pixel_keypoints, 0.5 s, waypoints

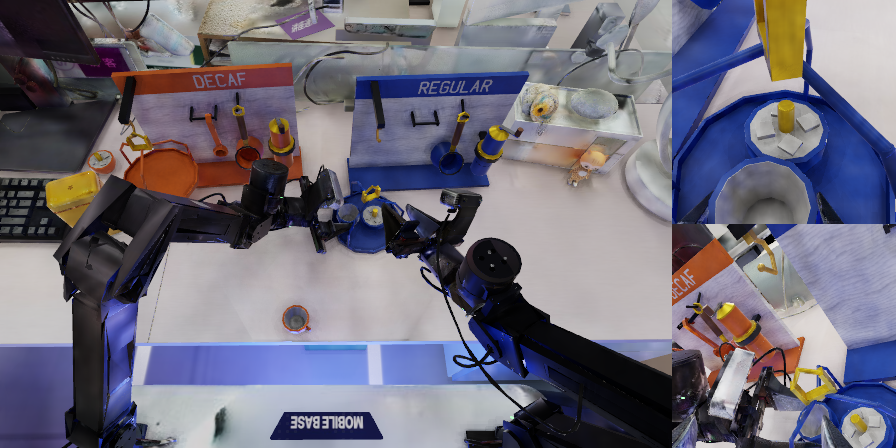R 101 -20 631, -51 -68 53, 73 -2 68, 58. L 20 -17 789, 89 2 46, 23 85 -47, 48. Camera 716, 2 -48 -88

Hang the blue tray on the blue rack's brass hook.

R592544543533487595570468541 L453485502514514498504462507
